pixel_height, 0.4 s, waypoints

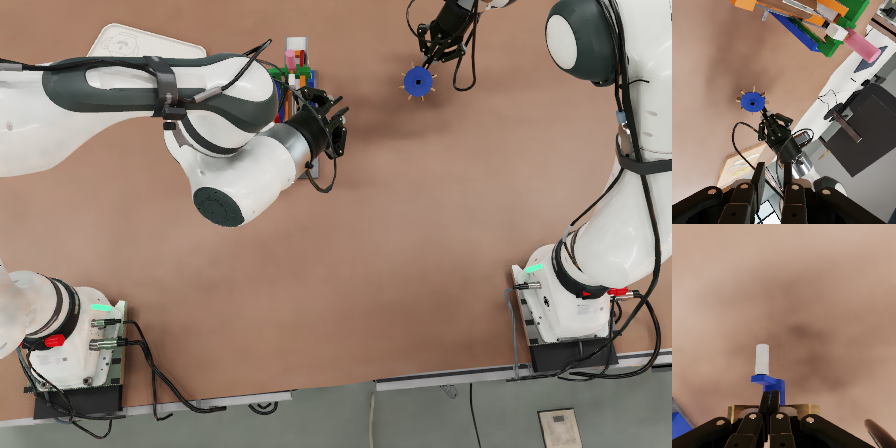R 211 1001 764, -36 90 -25, 90 27 -33, 4. L -2 760 492, 43 49 76, -48 -59 65, 19. Camera 1088, -1 94 33, 100 1 0

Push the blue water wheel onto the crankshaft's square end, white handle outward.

R414060230485526542496 L351099304498501500500
